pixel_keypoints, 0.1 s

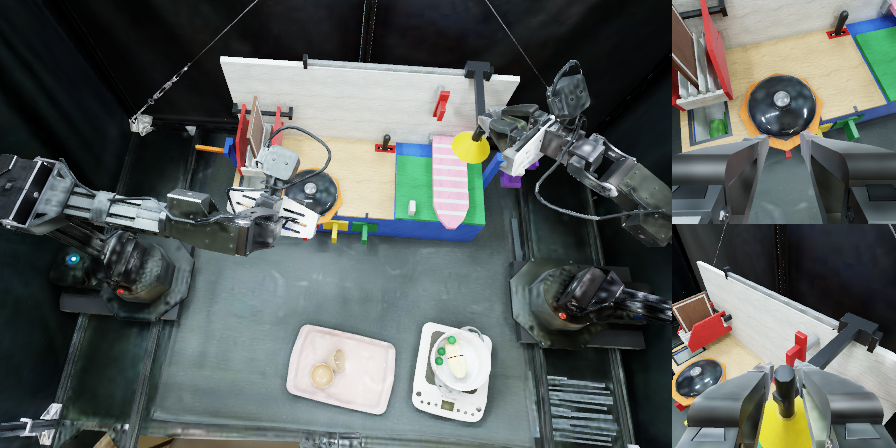R 258 -181 713, -63 -55 55, 76 -58 29, 15. L -86 -40 784, 21 -29 93, 94 31 -12, 23. Camera 990, 1 -38 -93

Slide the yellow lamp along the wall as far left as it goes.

R711390517645349524652341518 L441559537479530525456514528
